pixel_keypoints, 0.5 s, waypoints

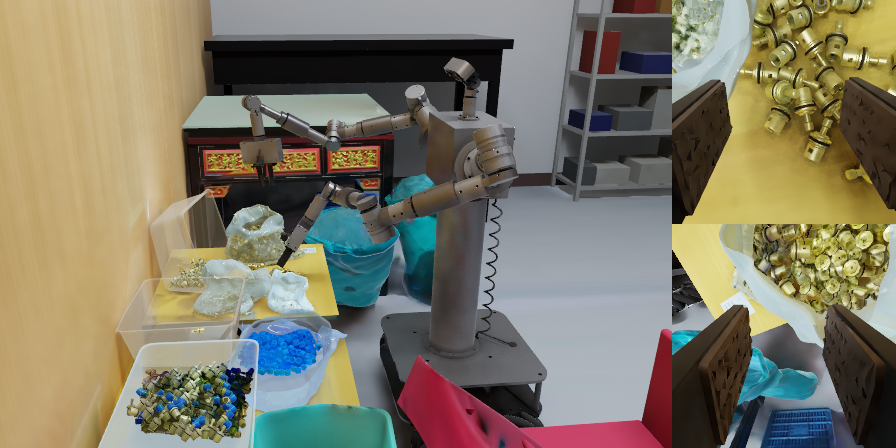R -259 -155 2223, 13 95 30, -94 2 34, 32. L -180 123 2018, -52 80 28, 13 -26 96, 50. Camera 902, 0 -94 -34

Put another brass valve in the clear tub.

R425392499436438500425439499 L491524533473556531470567538
